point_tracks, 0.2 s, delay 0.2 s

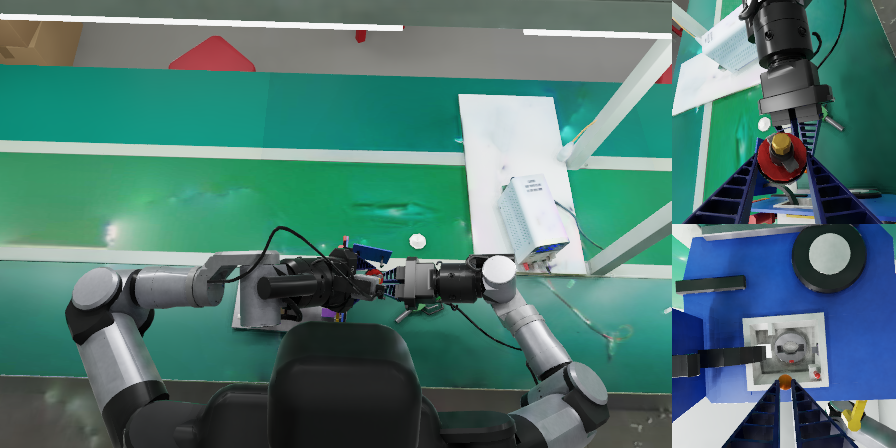R 81 140 1094, -92 7 38, -11 89 -43, 11. L 72 111 966, 73 5 68, -9 100 3, 41. Camera 1227, 1 -41 -91
0: (422.3, 283.1, 1.049)
1: (371.5, 277.8, 1.101)
2: (370.4, 290.7, 1.088)
10: (327.6, 280.5, 0.884)
11: (369.8, 293.2, 0.967)
12: (372.6, 263.6, 0.965)

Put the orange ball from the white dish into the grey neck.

0: (410.7, 284.0, 1.056)
1: (359.9, 281.8, 1.102)
2: (359.5, 290.0, 1.093)
10: (327.6, 280.5, 0.884)
11: (370.7, 283.3, 0.966)
12: (371.6, 273.6, 0.965)
